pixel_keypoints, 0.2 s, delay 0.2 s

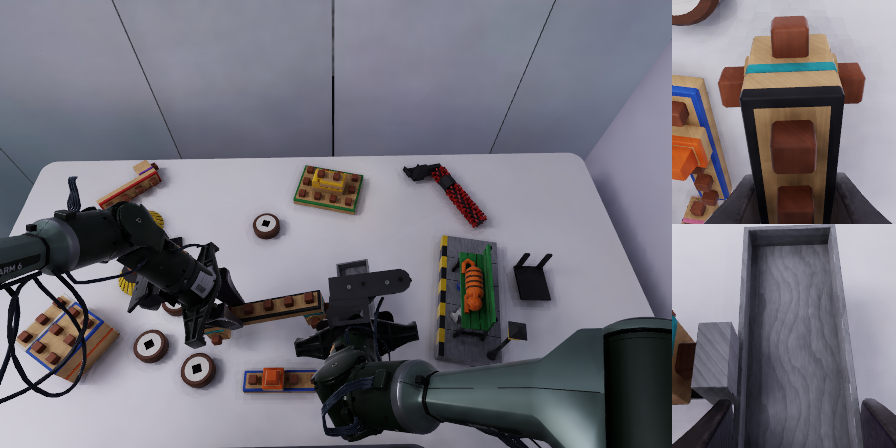R 33 148 636, 9 -7 99, 98 -16 -10, 53. L -158 137 654, 45 57 68, -7 -74 67, 31. Camera 704, 0 -55 -83

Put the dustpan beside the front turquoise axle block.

R502696495493654492515649502 L346573496402621481401638513
